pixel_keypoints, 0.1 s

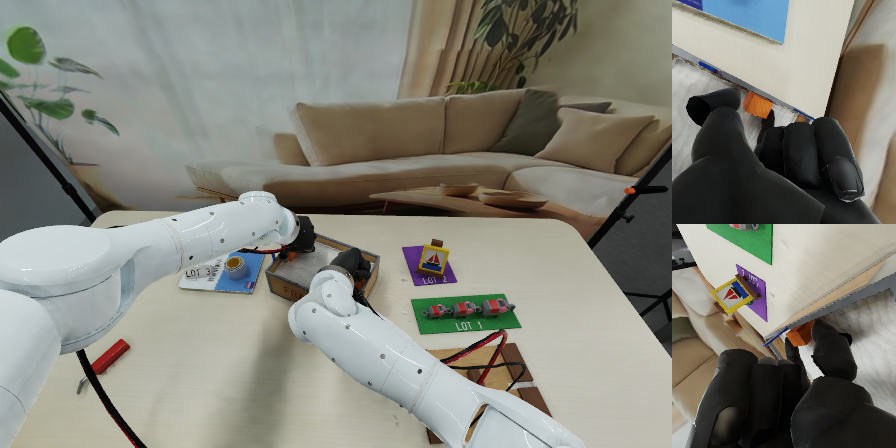R 57 140 748, 22 57 79, -33 81 -49, 32, tips -9 -132 193, -7 -171 191, -20 -127 109, -5 -129 101, 11 -125 93. L -122 78 815, -32 71 63, 50 -44 74, 33, tips -27 115 191, -28 157 186, -33 122 110, -15 126 104, -3 128 97. Camera 704, -1 -72 -70

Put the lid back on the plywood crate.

R514537473527559480520592474t500500500i500500500m500500500r500500500l500500500 L465484476461526483447543475t500500500i500500500m500500500
